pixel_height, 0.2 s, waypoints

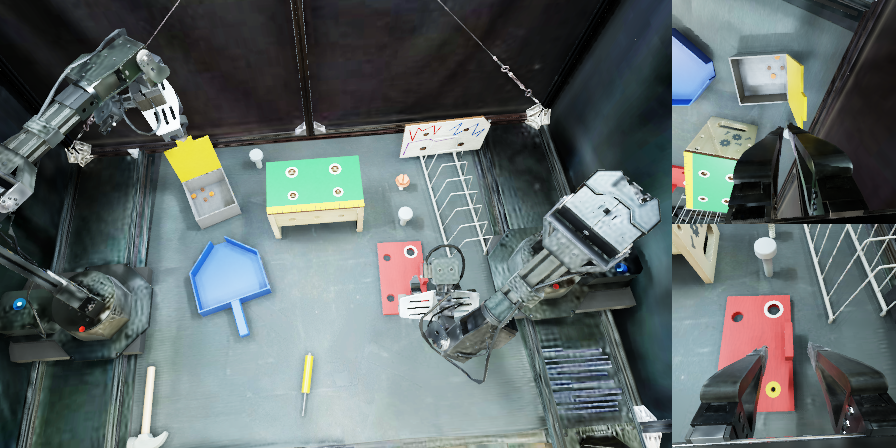R 178 921 303, -5 62 78, 100 0 6, 40. L -325 762 557, 0 100 -1, -41 1 91, 3. Camera 983, -1 91 42, 100 2 0

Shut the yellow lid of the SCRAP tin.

R426276044501501499501 L179130219500500500497
